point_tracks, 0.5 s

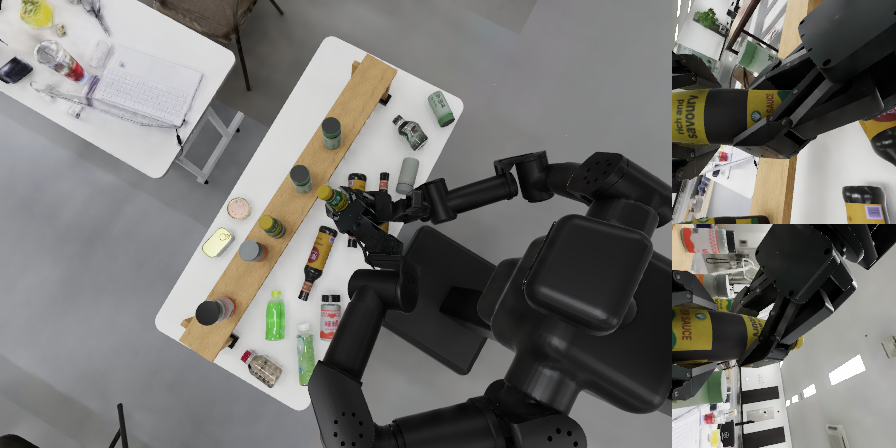R 27 -49 891, -96 -9 -27, 3 -97 22, 50. L 3 -64 852, -47 -55 69, -64 75 16, 48. Camera 1124, 0 -14 -99
0: (387.2, 210.3, 0.924)
1: (345.9, 218.2, 0.883)
2: (346.5, 193.2, 0.899)
10: (361.8, 224.7, 0.769)
11: (328.7, 209.1, 0.857)
12: (345.6, 188.8, 0.846)

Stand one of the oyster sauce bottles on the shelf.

0: (387.9, 210.3, 0.924)
1: (346.6, 222.8, 0.881)
2: (347.2, 189.5, 0.901)
10: (361.4, 224.9, 0.770)
11: (331.3, 206.1, 0.857)
12: (342.7, 192.4, 0.849)
